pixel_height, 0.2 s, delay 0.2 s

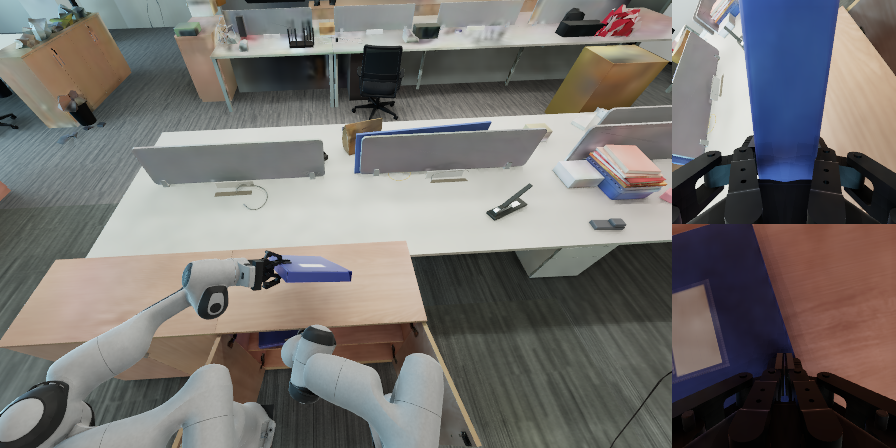R -145 1498 475, 3 91 42, 99 4 -15, 1. L -199 868 489, 74 56 38, -10 64 -76, 35. Camera 1558, -1 78 62, 100 2 0

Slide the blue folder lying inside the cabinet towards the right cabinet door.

R329331055498515496499 L286268690500500500465
